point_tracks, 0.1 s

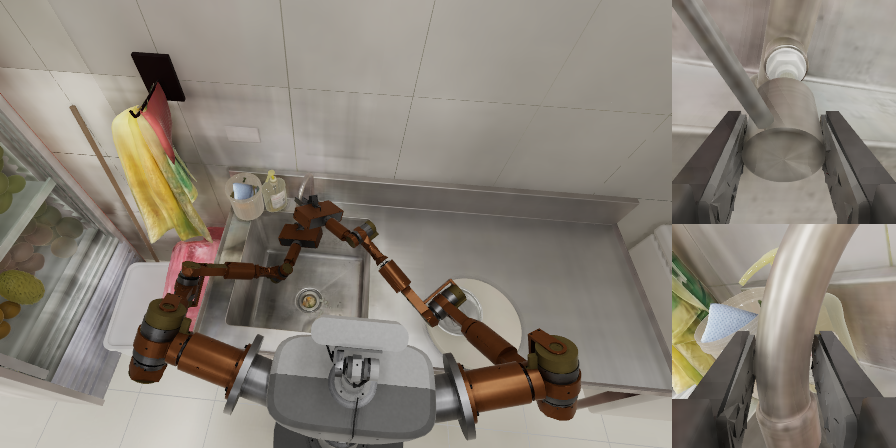R -130 -88 1342, -65 -50 57, 73 -20 66, 18. L -114 -27 1542, 24 -68 69, 96 6 -27, 23. Camera 1641, 2 -56 -83
0: (320.9, 216.1, 1.274)
1: (296.1, 200.8, 1.329)
2: (304.4, 199.1, 1.354)
10: (300.0, 237.9, 1.459)
11: (313.7, 217.9, 1.536)
12: (304.0, 217.3, 1.547)

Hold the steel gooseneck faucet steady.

0: (320.9, 216.1, 1.274)
1: (298.1, 200.4, 1.335)
2: (302.4, 199.5, 1.348)
10: (300.3, 237.8, 1.459)
11: (311.5, 217.7, 1.539)
12: (307.0, 217.5, 1.544)
